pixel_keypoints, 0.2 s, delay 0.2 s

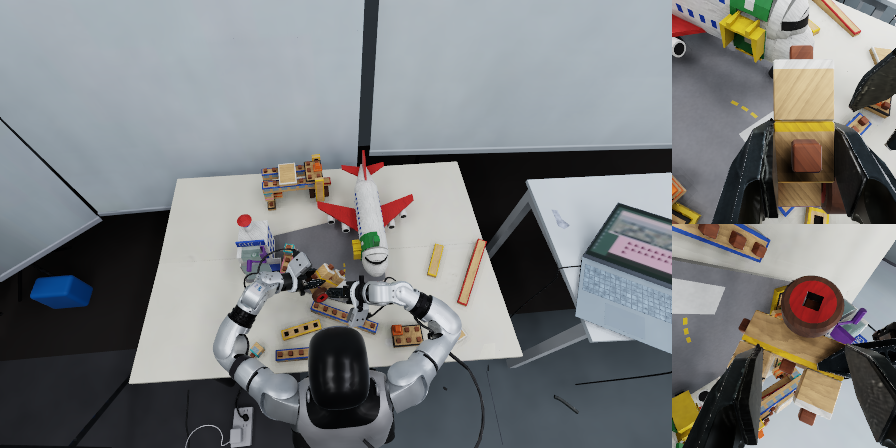R 1 195 1014, -65 12 75, -76 -7 -64, 52. L -48 156 1034, 81 -3 59, 47 63 -61, 31. Camera 1153, -2 -52 -85

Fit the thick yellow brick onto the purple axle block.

R538600511511599499497597500 L437604491474610506469595496
